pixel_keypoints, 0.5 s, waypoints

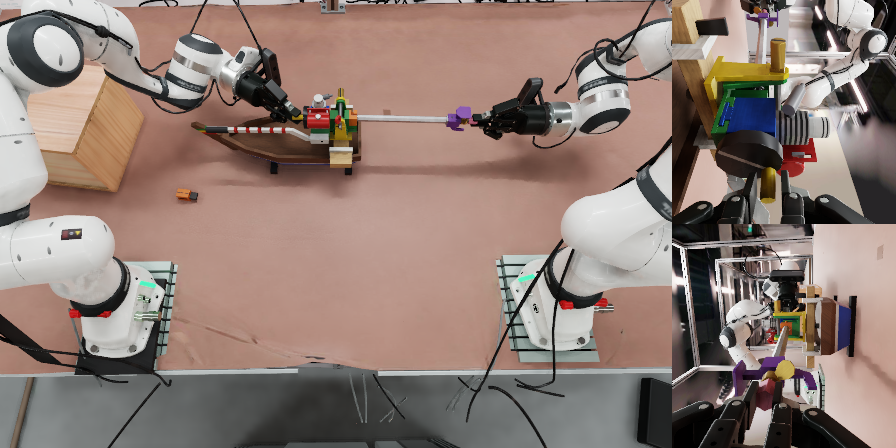R 357 -264 1033, -100 2 -6, -4 45 89, 17. L -101 -272 1022, 79 55 -26, -1 -41 -91, 24. Camera 1027, 0 -37 -93

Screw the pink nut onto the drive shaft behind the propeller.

R685345496641342504638350490 L425307501460333505461346499
